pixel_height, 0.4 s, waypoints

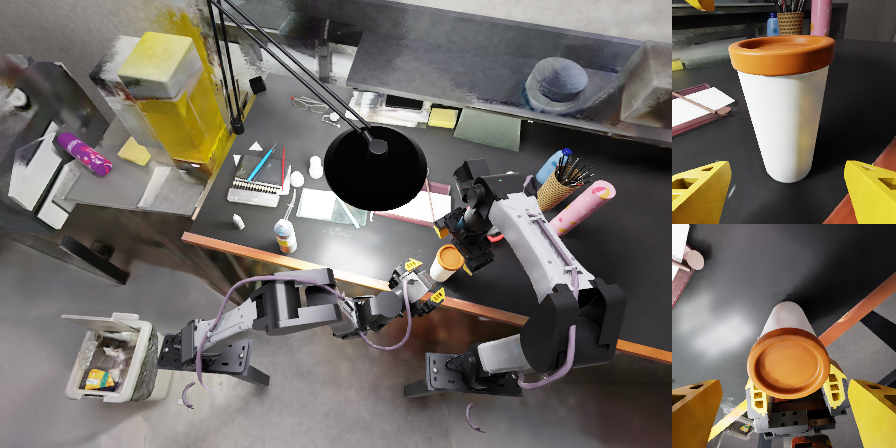R 276 762 330, -2 100 -1, 49 0 -87, 81. L 231 860 294, 80 12 58, 58 3 -81, 73. Camera 908, 0 89 46, 100 0 0

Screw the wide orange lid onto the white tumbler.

R457248154502499500501 L426280061497499498501
